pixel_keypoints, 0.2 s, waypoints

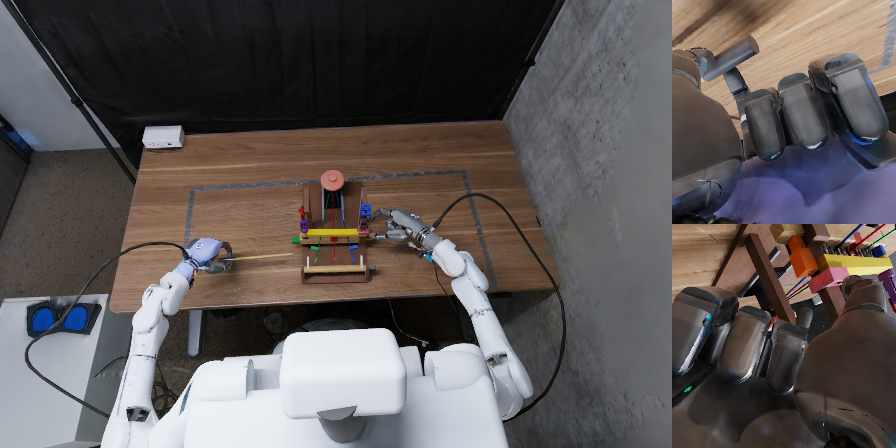R 117 13 1328, -77 29 57, 1 90 -44, 39, tips -64 -142 237, -60 -189 237, -27 -148 136, -6 -149 133, 15 -156 127. L -340 115 1335, 26 36 90, -16 -90 40, 11, tips -49 162 225, -50 182 227, -23 156 128, -5 159 123, 14 165 116. Camera 1304, 0 -48 -87

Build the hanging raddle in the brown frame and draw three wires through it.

R568489500536492502537520498t500499500i500500500m500500500 L378537499398550497399559500r500500500
